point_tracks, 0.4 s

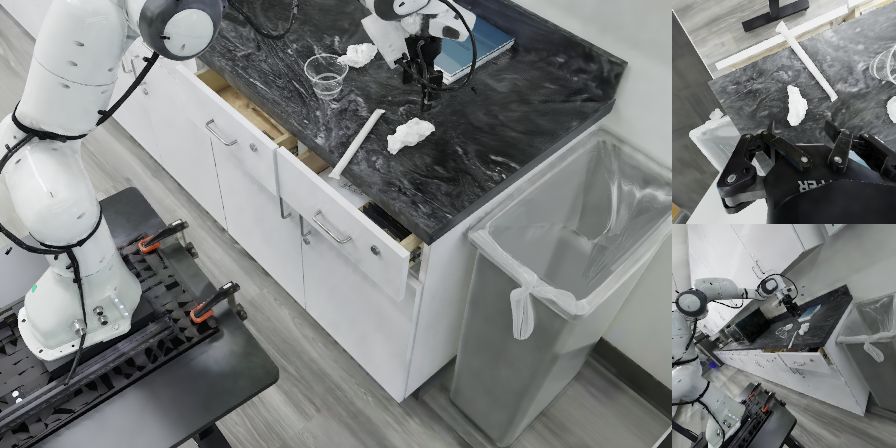R 160 -254 1368, -1 65 76, -34 -72 61, 87. Camera 1008, 0 -65 -76
0: (421.8, 46.7, 1.277)
1: (427.0, 113.8, 1.336)
2: (405.1, 81.8, 1.401)

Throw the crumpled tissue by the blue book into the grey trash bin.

0: (418.8, 62.8, 1.319)
1: (423.5, 127.4, 1.377)
2: (403.2, 95.2, 1.443)
